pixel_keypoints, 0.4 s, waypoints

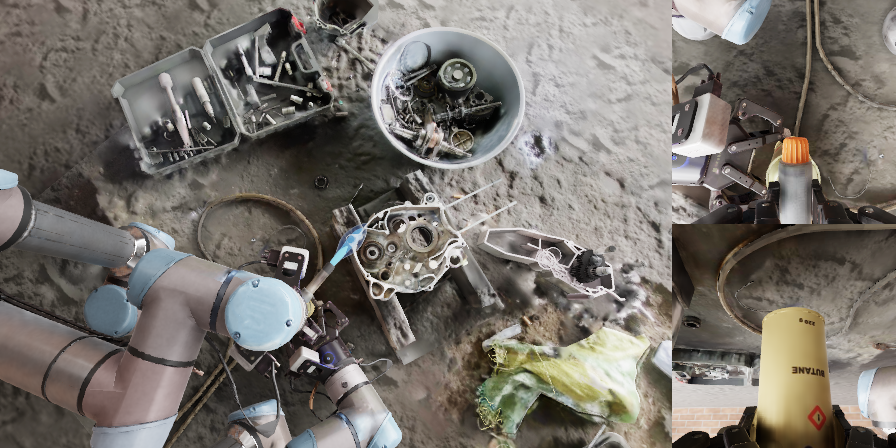R -80 180 832, -52 -64 56, -82 56 -12, 58. L -81 159 705, 0 21 98, -76 -64 13, 25. Camera 1097, 0 -21 -98

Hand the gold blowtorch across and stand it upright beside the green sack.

R491691500471616497457631503 L446629464441608473470648467
